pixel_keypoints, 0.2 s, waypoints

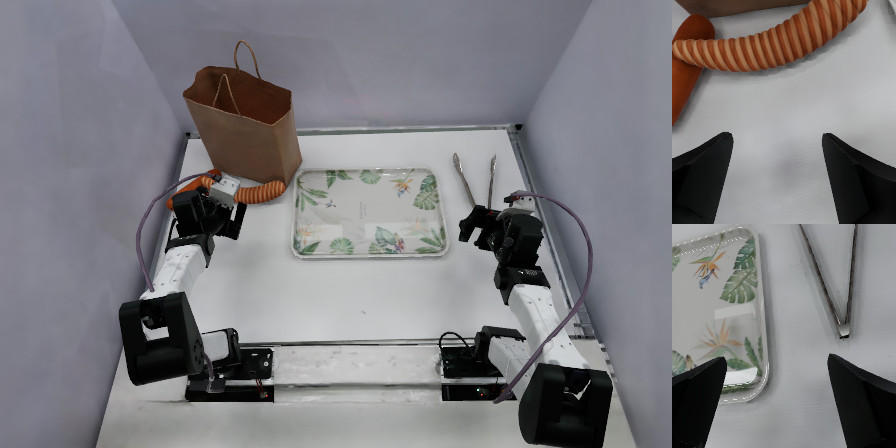R 362 2 944, -1 -59 81, 98 16 14, 83. L -295 -27 1001, 15 -46 88, 93 38 4, 75. Camera 969, -2 -50 -87

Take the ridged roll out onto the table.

L366498509408487502383457507
